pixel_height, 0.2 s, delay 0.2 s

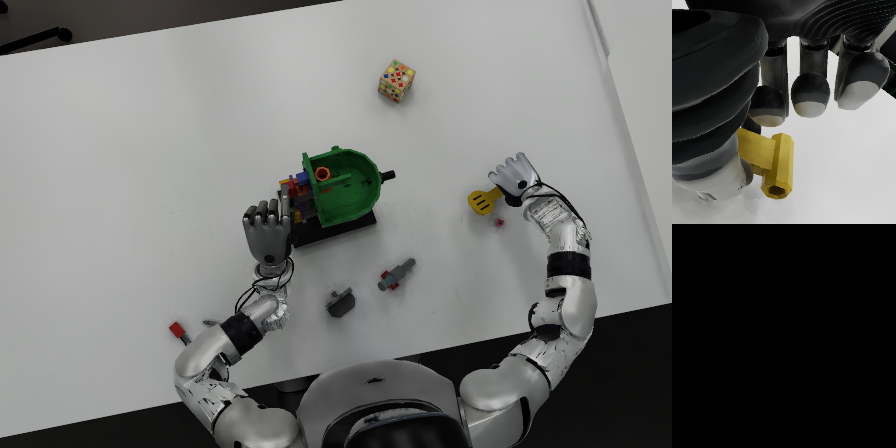R 343 831 283, 31 94 16, 54 -4 -84, 21, tips -8 -81 132, -9 -115 132, 2 -77 89, 16 -82 84, 33 -86 75. L -83 683 219, 21 15 97, -9 -98 17, 30, tips -6 75 134, -7 118 133, 3 80 84, 18 83 80, 32 84 73. Camera 864, 0 97 24, 100 0 0

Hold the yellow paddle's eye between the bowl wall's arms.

R507182051503500503483t500500500r500500500 L286194181500500500504t500500500i500500500r500500500
